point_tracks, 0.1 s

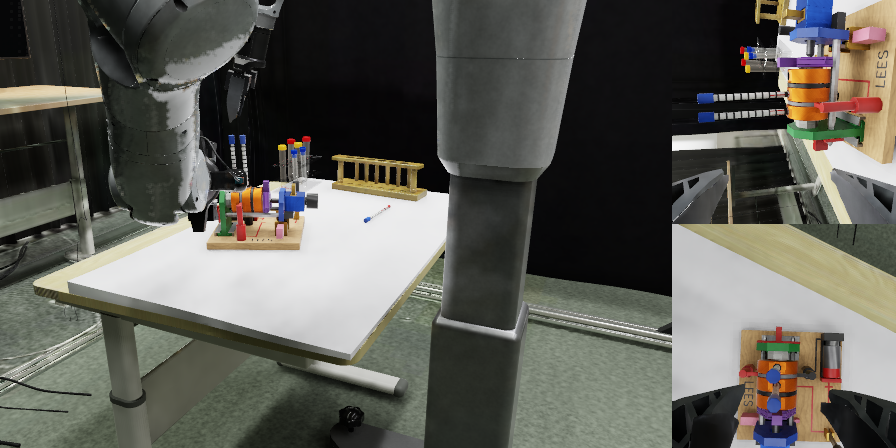R -182 -206 1043, -26 91 32, 0 -33 94, 49. L -205 -70 932, 3 -7 100, 1 100 7, 59. Camera 389, 0 -95 -32
0: (251.2, 46.7, 1.004)
1: (234.4, 115.3, 1.010)
2: (240.5, 109.9, 1.075)
10: (191.4, 181.0, 0.812)
11: (212.6, 205.6, 0.934)
12: (211.4, 157.7, 0.929)

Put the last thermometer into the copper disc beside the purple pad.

0: (254.7, 41.9, 1.021)
1: (236.7, 109.2, 1.028)
2: (242.3, 103.5, 1.093)
10: (191.5, 181.1, 0.812)
11: (212.6, 206.1, 0.934)
12: (211.4, 157.3, 0.929)
